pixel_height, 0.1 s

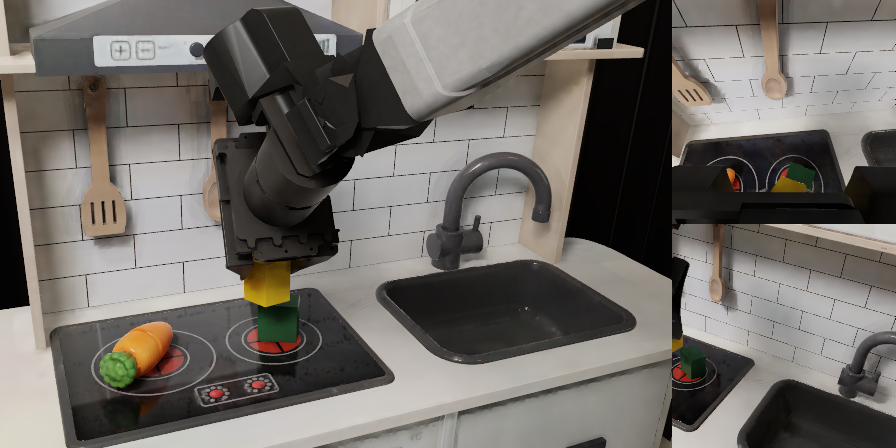R -49 270 573, -25 58 78, 95 0 31, 35. Camera 358, 2 37 93, 100 -4 0

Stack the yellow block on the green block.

R265250098505489503494
